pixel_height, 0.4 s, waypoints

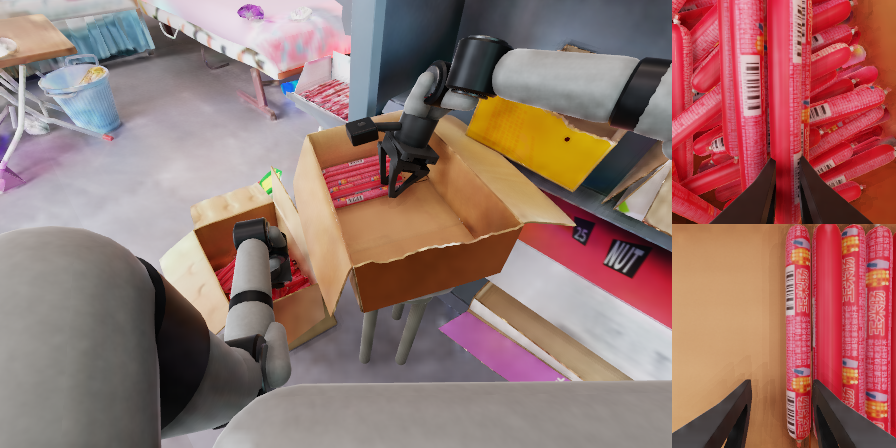R 96 382 462, -27 95 -14, -23 8 97, 39. L -155 693 457, 1 98 21, 98 -5 18, 13. Base. Camera 864, 0 72 69, 100 0 0

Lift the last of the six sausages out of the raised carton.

R391185482500500500501 L274286170500500500494 B500500500
